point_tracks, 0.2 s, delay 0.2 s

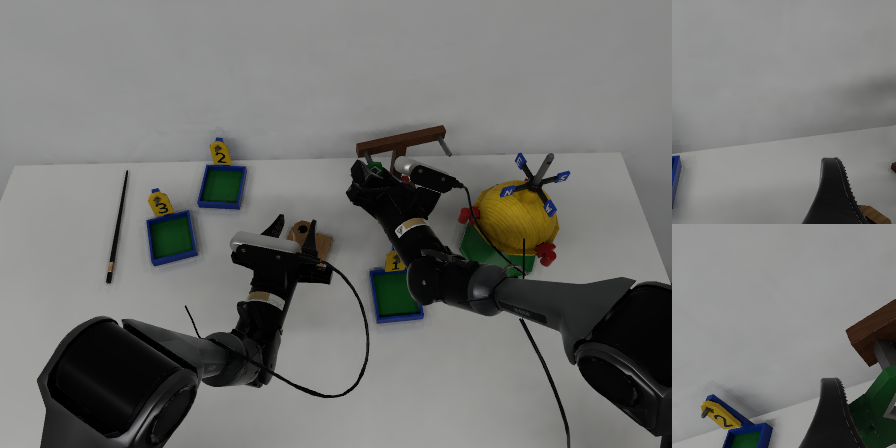R 53 -80 779, -35 -67 65, 78 17 60, 43. L -60 4 758, 23 -76 61, 97 20 -12, 44. Camera 782, 0 -52 -86
0: (405.1, 224.8, 0.701)
1: (355.3, 167.3, 0.760)
2: (385.3, 176.8, 0.798)
10: (271.3, 293.9, 0.685)
11: (316.8, 230.8, 0.755)
12: (275.9, 222.2, 0.762)

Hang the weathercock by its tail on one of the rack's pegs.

0: (402.8, 219.4, 0.707)
1: (354.9, 163.2, 0.767)
2: (382.6, 172.1, 0.802)
10: (271.3, 293.7, 0.685)
11: (316.9, 230.7, 0.755)
12: (275.7, 222.0, 0.762)
